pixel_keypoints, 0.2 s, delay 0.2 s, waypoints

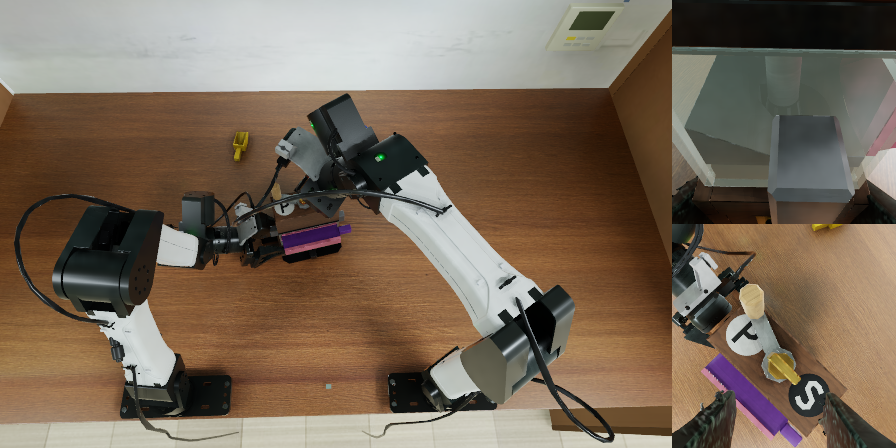R -41 -65 713, -44 3 90, 54 -79 28, 44. L -122 27 911, 90 -5 44, 25 88 -41, 64. Camera 878, 2 -43 -90

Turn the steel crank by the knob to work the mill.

R487436488444459489472420491 L389524500446532509443506491
